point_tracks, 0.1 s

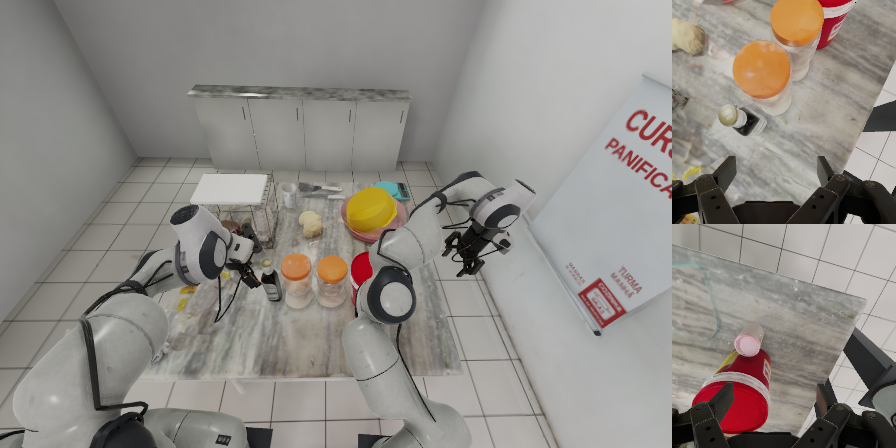R 403 148 987, -33 72 61, 29 69 -66, 87. L -269 168 925, 23 55 80, 51 63 -58, 87. Camera 1129, 3 -70 -72
0: (472.1, 242.8, 0.914)
1: (442.6, 254.5, 1.022)
2: (459.7, 278.7, 0.951)
10: (235.5, 258.4, 0.829)
11: (260.0, 287.5, 0.894)
12: (248.8, 263.4, 0.956)

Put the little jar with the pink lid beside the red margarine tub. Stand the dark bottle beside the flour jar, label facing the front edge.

done
